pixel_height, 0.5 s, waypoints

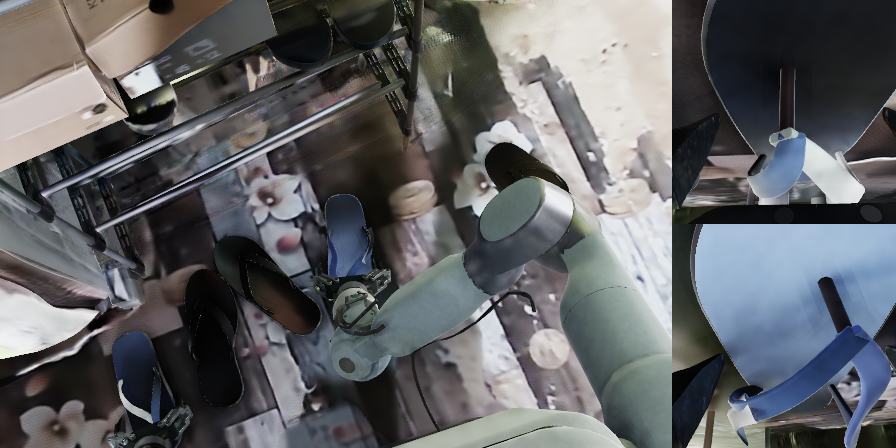R 21 1319 238, -6 79 61, -100 0 -10, 101. L -340 1325 -26, -24 80 54, -92 -1 -39, 101. Camera 1339, 0 97 23, 100 0 0

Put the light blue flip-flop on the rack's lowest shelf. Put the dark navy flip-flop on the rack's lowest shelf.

R352280009519503501501 L155419008520498508501
